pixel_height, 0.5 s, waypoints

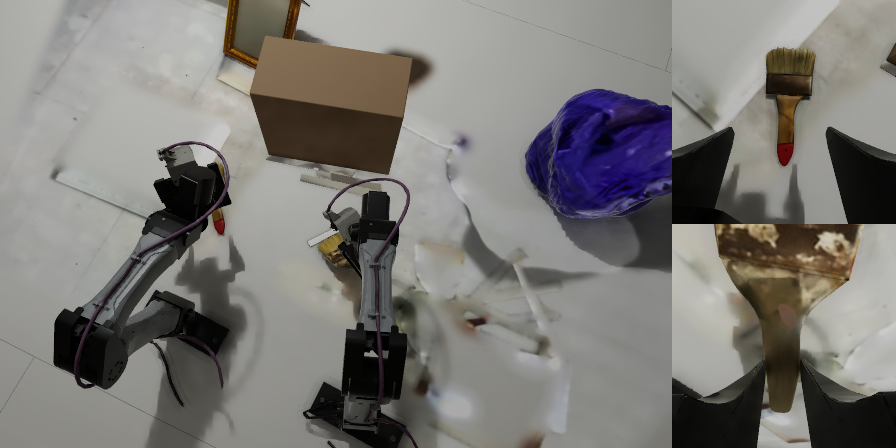R 76 1085 223, -10 99 4, 79 6 61, 32. L -320 1036 400, -24 64 73, 95 0 32, 86. Camera 1178, 0 95 30, 100 0 0

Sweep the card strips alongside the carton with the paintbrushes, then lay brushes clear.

R339255098500552497468 L199193142500500500501
